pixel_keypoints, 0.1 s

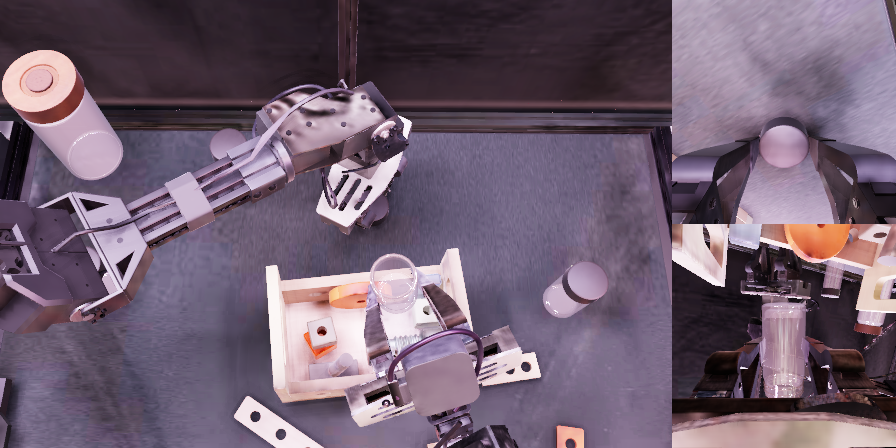R 56 59 589, -31 -79 53, -93 37 2, 36. L 44 -23 799, 2 36 93, 50 -81 30, 43. Camera 752, 0 -36 -93

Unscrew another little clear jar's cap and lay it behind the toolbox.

R610771503570585503550597502 L539416503537469495531489511
